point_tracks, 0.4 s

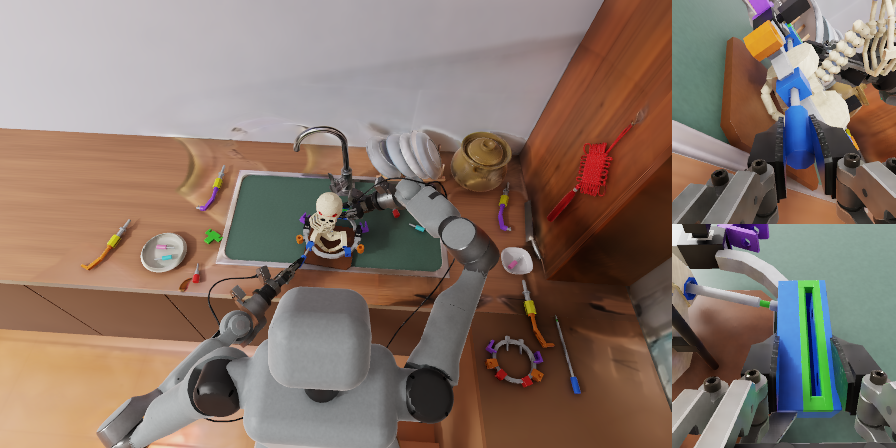R 4 -41 1417, -77 21 61, 19 -83 52, 31. L -117 122 1311, 60 -58 54, 45 -31 -84, 16. Camera 1227, 0 -55 -84
0: (364.1, 204.7, 1.344)
1: (335.6, 218.5, 1.404)
2: (338.3, 206.8, 1.430)
10: (275.9, 284.9, 1.246)
11: (302.8, 259.5, 1.296)
12: (298.7, 262.0, 1.326)

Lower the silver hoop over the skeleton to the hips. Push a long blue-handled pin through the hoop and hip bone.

0: (361.4, 207.2, 1.341)
1: (333.1, 220.6, 1.400)
2: (334.9, 211.3, 1.422)
10: (278.1, 281.6, 1.252)
11: (303.8, 256.9, 1.308)
12: (301.5, 258.4, 1.325)
